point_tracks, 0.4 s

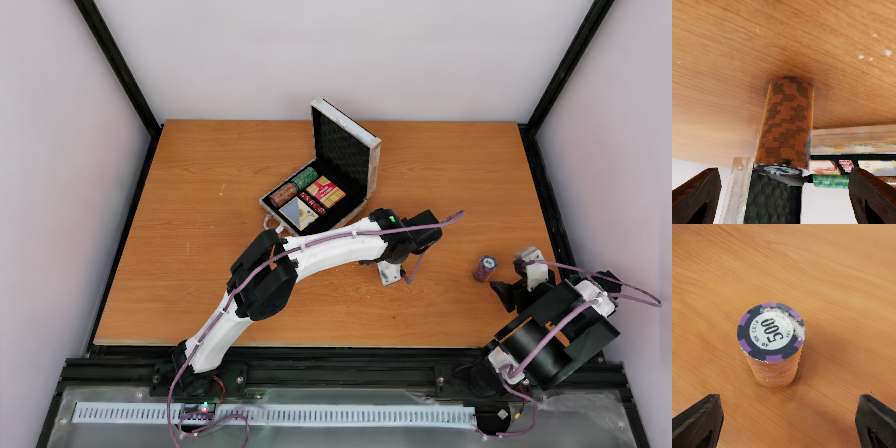R 392 123 956, -39 -27 88, 86 -44 25, 69. L 91 35 989, -12 -7 99, -93 37 -8, 68. Camera 952, -1 -52 -85
0: (551.2, 300.2, 0.850)
1: (491.9, 286.8, 0.944)
2: (521.5, 268.6, 0.967)
10: (386.2, 245.0, 0.870)
11: (357.2, 245.8, 0.985)
12: (391.2, 232.0, 0.992)

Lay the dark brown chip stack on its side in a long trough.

0: (550.2, 300.6, 0.848)
1: (489.8, 285.9, 0.939)
2: (519.2, 267.6, 0.963)
10: (390.5, 247.8, 0.879)
11: (357.7, 244.1, 0.990)
12: (392.8, 235.7, 1.003)
